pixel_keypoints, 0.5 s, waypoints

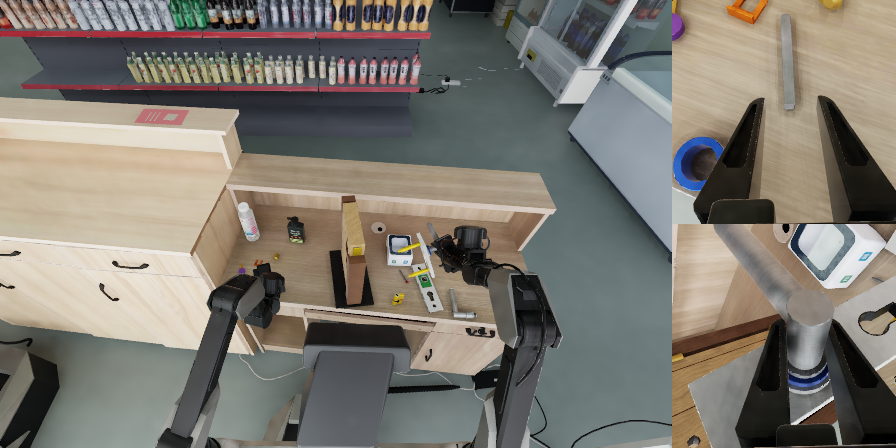R 308 73 947, -20 -17 97, 40 88 24, 20. L -242 202 1108, -24 -29 92, 96 -21 19, 28. Camera 1013, 0 -65 -76

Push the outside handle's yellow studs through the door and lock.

R589549534566524524566532521 L435608500439581499429584501
